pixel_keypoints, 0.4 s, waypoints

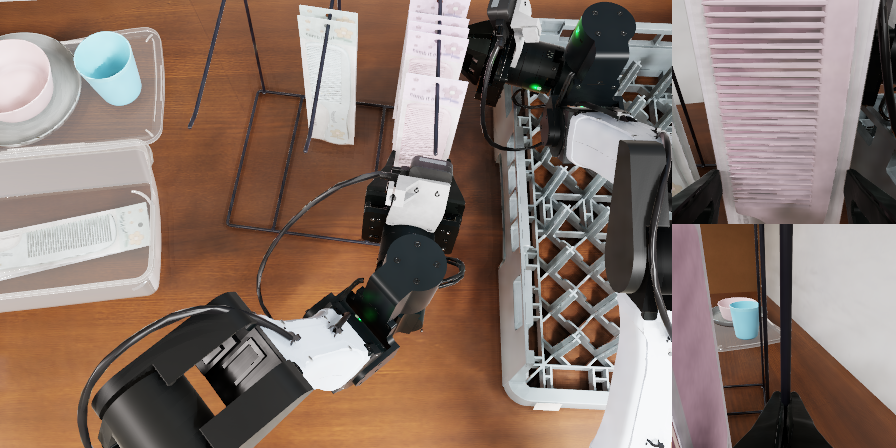R 121 -220 859, -95 -28 11, 30 -90 32, 4. L 95 -65 820, 18 -86 47, 98 17 -8, 60. Camera 892, 0 -37 -93

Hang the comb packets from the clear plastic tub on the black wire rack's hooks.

R699266500598237500603217498 L570518527601385522567378517
